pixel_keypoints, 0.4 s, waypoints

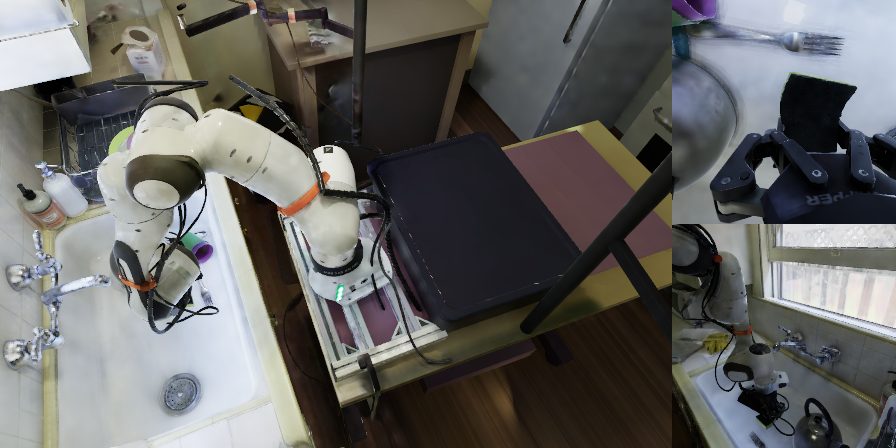R -489 236 1271, -9 59 81, 58 69 -44, 56. Camera 1079, 0 -57 -82

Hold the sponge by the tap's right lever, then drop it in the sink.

R330603530337623520341636535
